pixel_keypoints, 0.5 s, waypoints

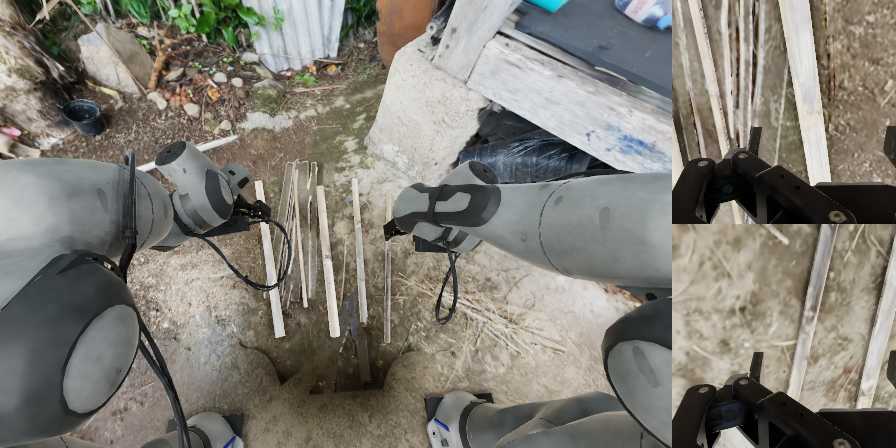R 188 43 839, -28 42 86, -96 -7 -28, 88. L -244 -1 846, 21 40 89, -98 15 16, 87. Camera 838, 4 -47 -88

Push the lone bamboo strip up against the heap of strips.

R578496536572524529541521528 L403470539408503533440495531
